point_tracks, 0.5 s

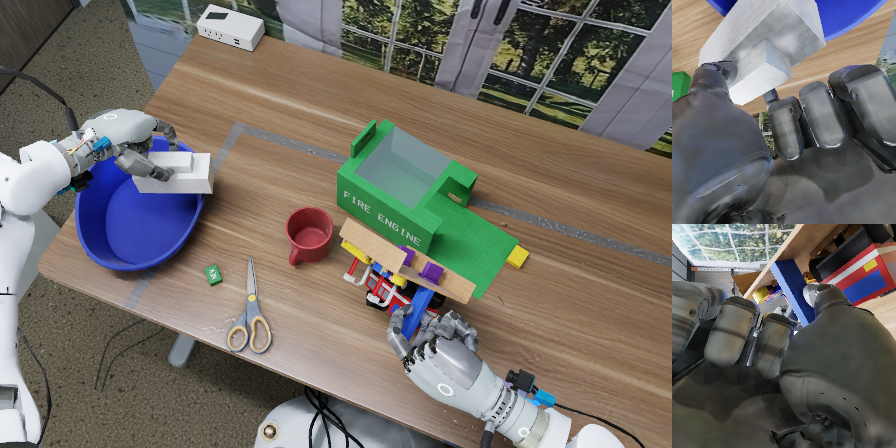R 111 124 820, -11 -75 65, 79 33 52, 8, tips -50 -153 229, -49 -168 230, -23 -142 136, -2 -144 133, 17 -151 126. L -291 -108 1010, 23 42 88, -2 -90 44, 28, tips -78 145 219, -78 183 220, -45 148 126, -24 150 123, -4 157 116. Camera 1034, 0 -46 -89
0: (432.4, 390.0, 0.742)
1: (406.6, 308.4, 0.812)
2: (420.5, 313.2, 0.827)
3: (-0.050, -0.153, 0.229)
4: (-0.049, -0.168, 0.230)
5: (-0.023, -0.142, 0.136)
6: (-0.002, -0.144, 0.133)
7: (0.017, -0.151, 0.126)
10: (134.0, 123.3, 0.905)
11: (171.8, 151.4, 1.020)
12: (168.9, 174.4, 0.999)
13: (-0.078, 0.145, 0.219)
14: (-0.078, 0.183, 0.220)
15: (-0.045, 0.148, 0.126)
16: (-0.024, 0.150, 0.123)
17: (-0.004, 0.157, 0.116)

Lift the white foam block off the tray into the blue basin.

0: (423.9, 404.1, 0.779)
1: (384.1, 328.5, 0.840)
2: (395.4, 326.7, 0.850)
3: (-0.050, -0.153, 0.230)
10: (108.0, 128.6, 0.944)
11: (146.3, 161.2, 1.054)
12: (145.5, 170.5, 1.045)
